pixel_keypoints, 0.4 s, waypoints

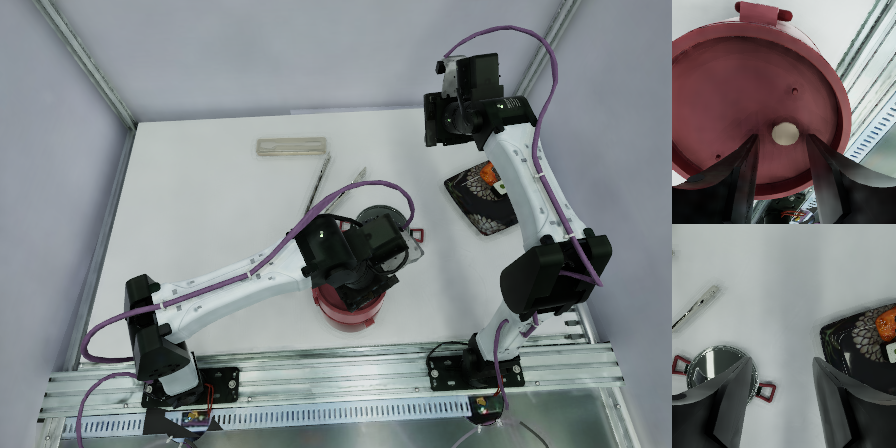R 222 -192 807, -12 -26 96, 99 -15 8, 51. L 36 127 720, 31 29 90, 47 78 -41, 40. Camera 876, -1 -47 -88

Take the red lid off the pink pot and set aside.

R627370500584370500619364500 L500585499523606510517593488
